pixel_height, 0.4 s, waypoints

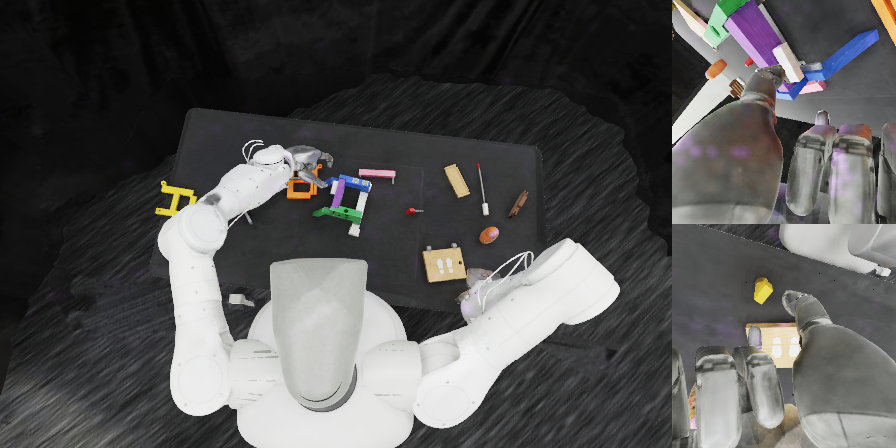R 368 1219 168, 2 98 -21, -55 -16 -82, 40, tips -49 -71 200, -46 -120 200, -24 -78 98, -3 -82 92, 18 -87 80. L -43 1177 521, 46 87 -18, 17 12 98, 57, tips -51 61 200, -51 129 200, -25 75 101, -5 78 96, 15 80 86. Camera 1288, -1 96 30, 100 1 0

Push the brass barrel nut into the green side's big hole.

R467295068499500499503t500500500i500500500r500500500 L325175111500500500501t500501500i500500500l500500500
